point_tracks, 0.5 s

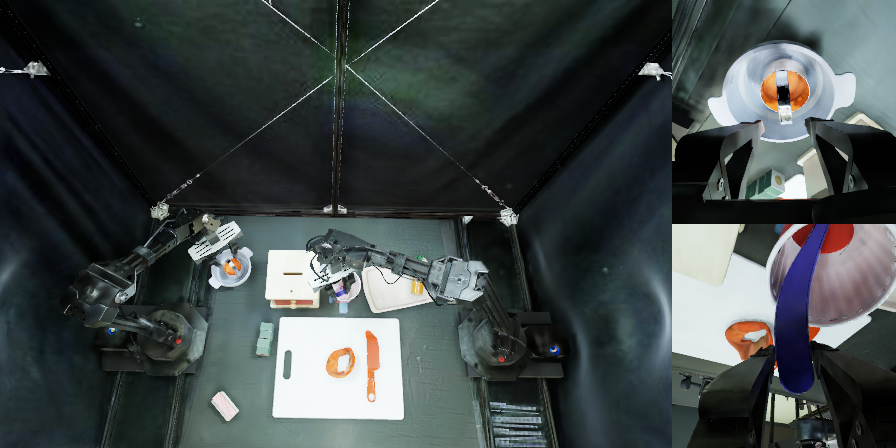R 13 195 1107, 10 69 71, 88 -39 26, 26. L -324 110 1203, 11 55 83, 79 -55 27, 35. Camera 1233, 1 -44 -90
0: (336.1, 268.0, 1.022)
1: (333.1, 298.5, 1.101)
2: (347.9, 291.1, 1.113)
10: (213.5, 240.1, 1.104)
11: (235.9, 255.6, 1.211)
12: (220.1, 266.2, 1.196)

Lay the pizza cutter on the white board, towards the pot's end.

0: (337.3, 263.1, 0.927)
1: (335.9, 294.3, 1.011)
2: (342.9, 291.0, 1.017)
10: (237.9, 283.3, 1.022)
11: (254.0, 309.1, 1.113)
12: (227.9, 299.1, 1.122)
